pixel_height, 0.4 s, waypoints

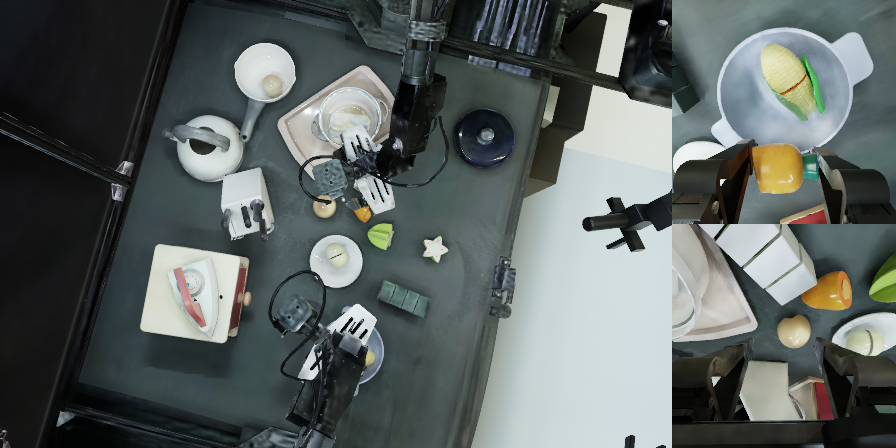R 11 1013 174, -46 87 -16, 35 1 -93, 58. L -1 997 -101, -7 100 6, -63 0 -78, 47. Camera 1082, 0 99 10, 100 0 0

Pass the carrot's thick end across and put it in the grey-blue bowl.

R335194054500499501501 L337341071500500500457
